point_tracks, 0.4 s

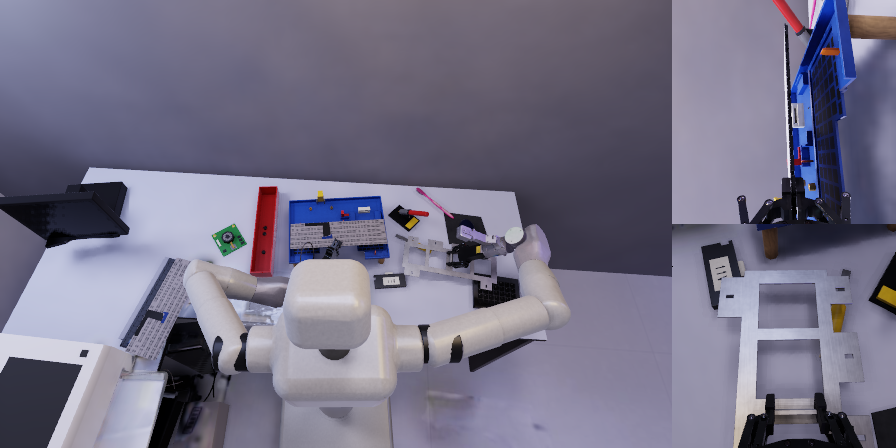R 420 125 1337, -63 28 72, 20 -84 50, 38. L 10 74 1314, 51 -69 51, 1 60 80, 4. Camera 1288, 0 -51 -86
0: (481.6, 250.7, 1.250)
1: (451.0, 265.4, 1.322)
2: (451.7, 251.2, 1.351)
10: (321.1, 269.9, 1.252)
11: (338.9, 246.4, 1.323)
12: (338.9, 242.7, 1.304)

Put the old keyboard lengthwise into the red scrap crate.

0: (481.8, 250.8, 1.250)
1: (451.4, 260.7, 1.332)
2: (451.6, 255.8, 1.342)
10: (317.7, 267.0, 1.235)
11: (334.1, 242.7, 1.309)
12: (333.6, 239.3, 1.294)
